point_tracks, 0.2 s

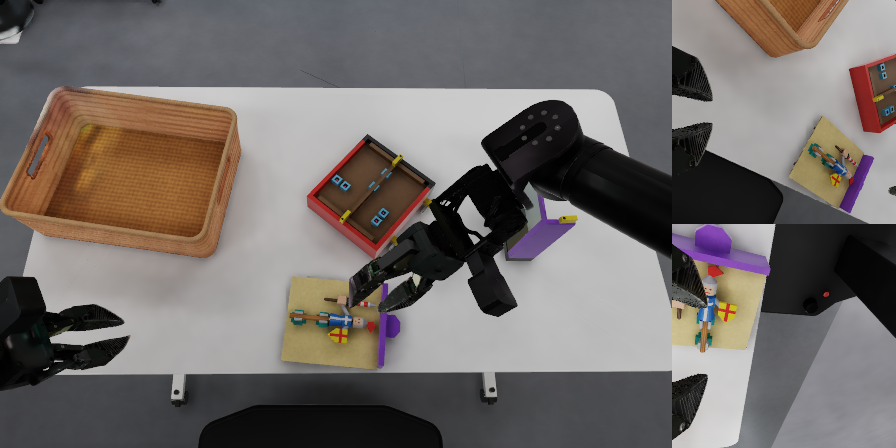R 44 126 742, -63 63 46, -73 -25 -64, 61. L -313 155 700, 48 6 88, 50 80 -33, 21. Camera 872, 2 -39 -92
0: (420.1, 260.2, 0.687)
1: (382.3, 310.4, 0.768)
2: (345.7, 302.8, 0.716)
10: (33.1, 345.2, 0.595)
11: (123.6, 344.5, 0.693)
12: (113.5, 319.5, 0.707)

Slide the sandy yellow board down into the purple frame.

0: (433.2, 263.6, 0.692)
1: (391.5, 315.6, 0.767)
2: (355.2, 299.4, 0.721)
10: (33.0, 345.1, 0.595)
11: (123.6, 344.5, 0.693)
12: (113.5, 319.4, 0.707)
